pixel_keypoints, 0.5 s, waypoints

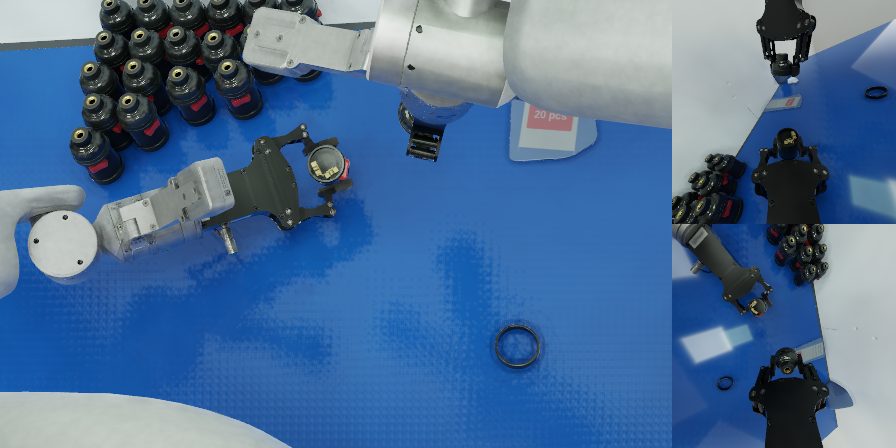R 80 -93 828, 5 4 100, 23 -97 3, 39. L -7 -55 942, 92 -31 22, 33 94 -8, 35. Camera 861, -19 -44 -88

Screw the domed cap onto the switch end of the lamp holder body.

R600344514585375513590341510 L429462487543396493534367488
